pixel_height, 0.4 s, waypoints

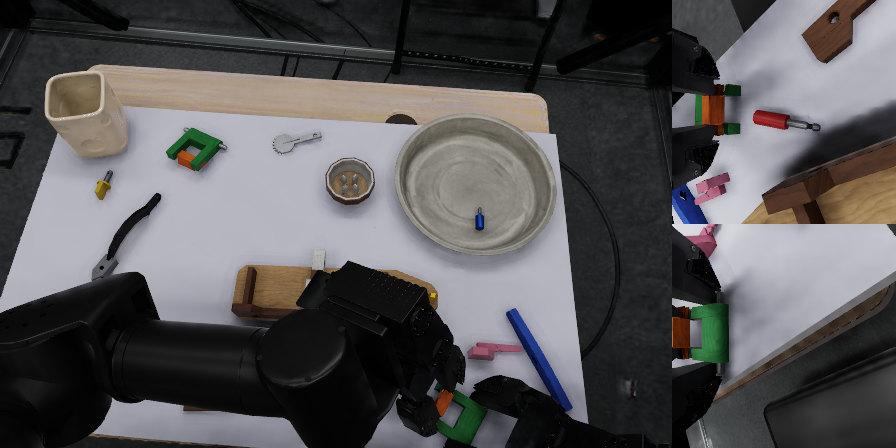R 161 727 53, -42 87 27, -54 0 -84, 55. L 130 699 74, 37 89 -26, 54 2 84, 30. Camera 759, 0 91 41, 100 0 0

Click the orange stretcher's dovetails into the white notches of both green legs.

R463420032500500500458 L443403060500500499470
